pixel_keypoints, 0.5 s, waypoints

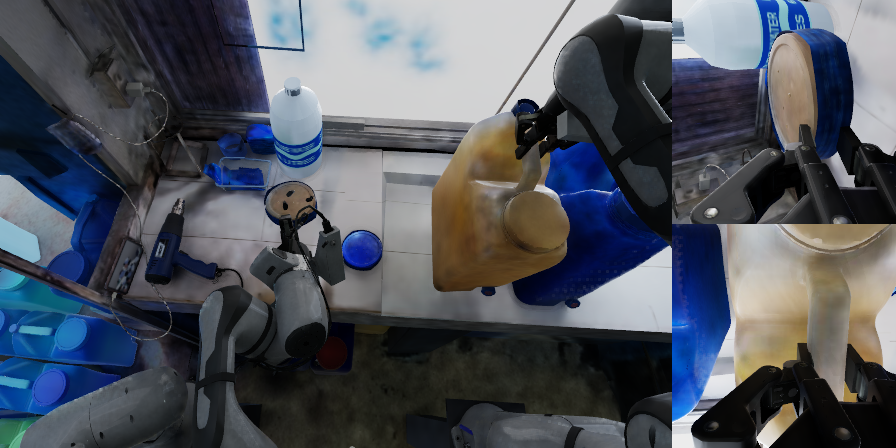R 371 -136 692, -7 44 90, -99 -10 -3, 30. L -115 0 858, -20 -55 81, 9 81 58, 27. Camera 1034, 1 -44 -90

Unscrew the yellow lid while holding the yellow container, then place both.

R724359621695419600685418601 L462569692458530661457522681
